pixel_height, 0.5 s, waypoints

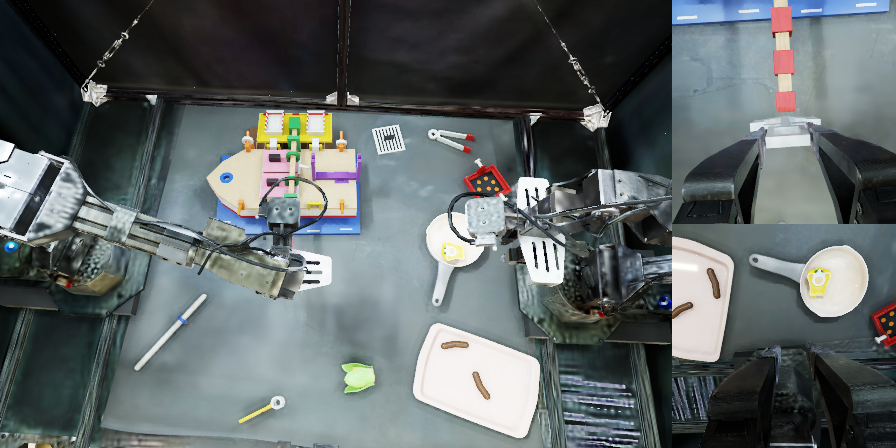R 269 665 206, -16 99 1, 5 -1 100, 20. L -86 764 194, -2 96 29, 100 2 0, 31. Camera 899, 0 94 35, 100 0 0

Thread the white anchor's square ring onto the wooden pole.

R506250233500500500502 L286279131493501499488
